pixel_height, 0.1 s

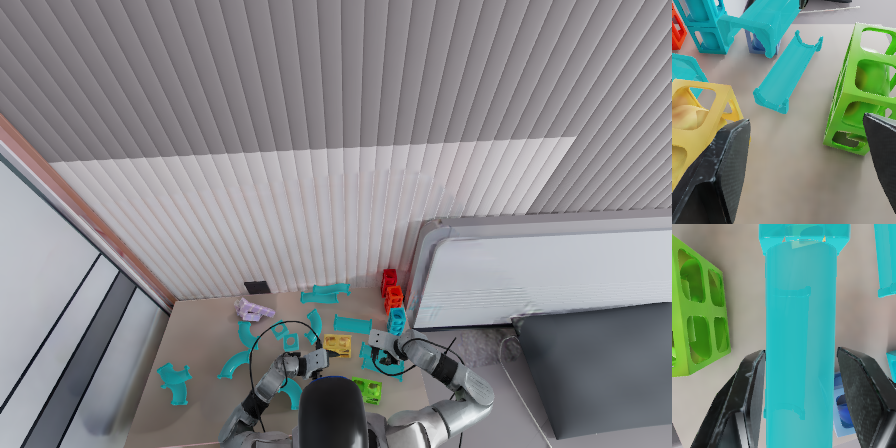R 113 941 288, -40 91 10, 28 2 96, 38. L -24 946 257, 90 42 10, 11 1 -99, 59. Camera 1051, -2 75 66, 100 3 0

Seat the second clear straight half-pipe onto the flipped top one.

R383356100502501500462 L336367103501498496501
